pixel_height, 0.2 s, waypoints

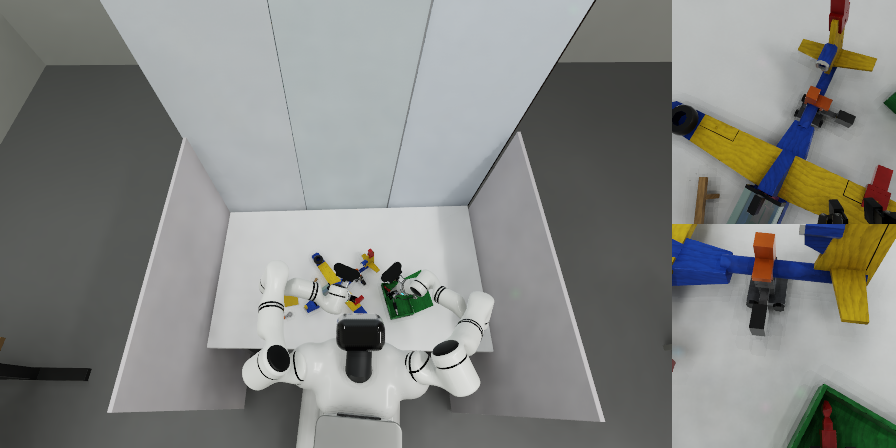R 213 1482 435, -17 97 19, 74 0 67, 19. L 19 1395 396, 12 96 27, 90 1 -43, 24. Camera 1522, -2 89 46, 100 2 0

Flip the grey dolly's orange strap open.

R392292040500500500499 L353293129504516502501
